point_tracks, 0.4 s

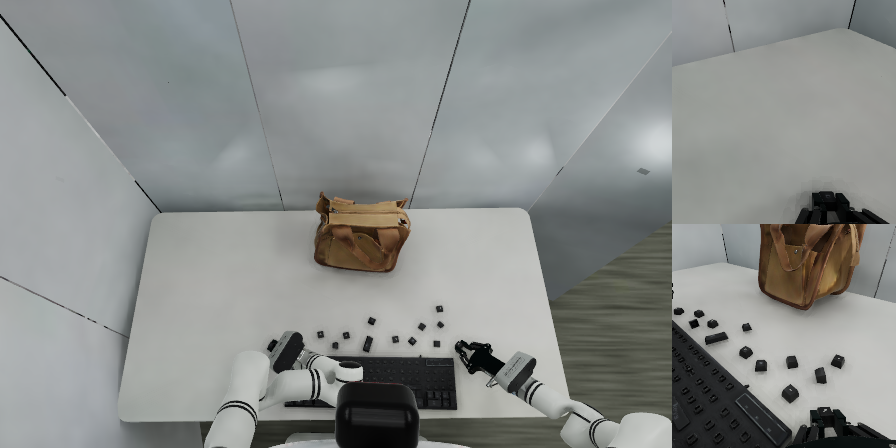R 335 328 1191, -57 -28 77, 71 -63 29, 16. L -165 329 1204, -59 0 80, 51 -78 37, 16. Camera 1246, -1 -43 -90
0: (501.2, 372.2, 1.098)
1: (458.2, 352.8, 1.186)
2: (466.8, 343.0, 1.196)
10: (298.0, 357.8, 1.107)
11: (278.1, 341.1, 1.210)
12: (270.6, 352.8, 1.197)

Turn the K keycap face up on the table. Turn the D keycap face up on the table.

0: (501.0, 372.8, 1.099)
1: (459.9, 351.4, 1.189)
2: (464.8, 345.9, 1.195)
10: (297.2, 356.7, 1.107)
11: (276.4, 340.7, 1.208)
12: (270.3, 350.4, 1.197)
